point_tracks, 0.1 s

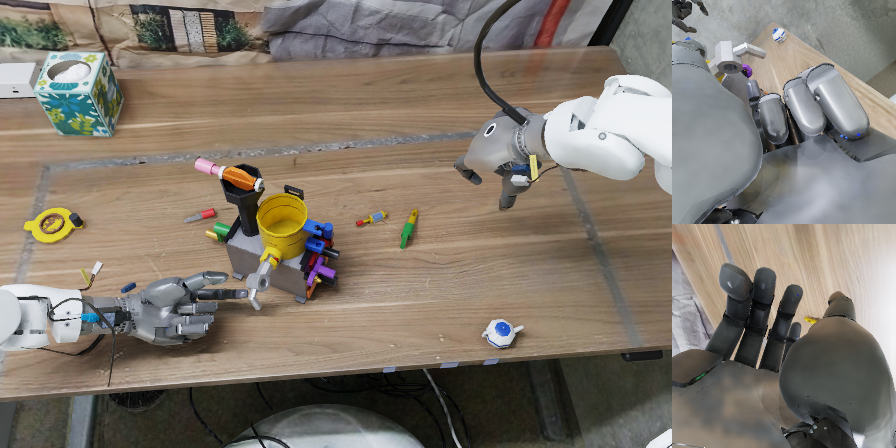R 232 -49 828, -4 66 75, -48 -67 56, 47, tips -69 134 238, -71 194 236, -92 134 186, -105 129 163, -107 127 139. L -157 98 836, 92 -7 -39, 37 49 79, 47, tips -76 132 220, -75 192 221, -36 153 135, -15 153 131, 1 157 123. Camera 876, 0 -55 -84
0: (516.4, 126.7, 0.738)
1: (508.2, 205.5, 0.809)
2: (479.2, 176.4, 0.847)
3: (-0.069, 0.134, 0.238)
4: (-0.071, 0.194, 0.236)
5: (-0.092, 0.134, 0.186)
6: (-0.105, 0.129, 0.163)
7: (-0.107, 0.127, 0.139)
10: (166.1, 291.3, 0.882)
11: (241.9, 298.4, 0.862)
12: (218.5, 280.4, 0.809)
13: (-0.076, 0.132, 0.220)
14: (-0.075, 0.192, 0.221)
15: (-0.036, 0.153, 0.135)
16: (-0.015, 0.153, 0.131)
17: (0.001, 0.157, 0.123)

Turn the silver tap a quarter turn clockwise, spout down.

0: (516.2, 127.3, 0.737)
1: (508.7, 206.8, 0.808)
2: (478.4, 176.3, 0.847)
3: (-0.069, 0.135, 0.238)
4: (-0.071, 0.193, 0.236)
6: (-0.105, 0.129, 0.162)
10: (169.7, 298.3, 0.887)
11: (245.0, 301.1, 0.864)
12: (219.7, 279.2, 0.814)
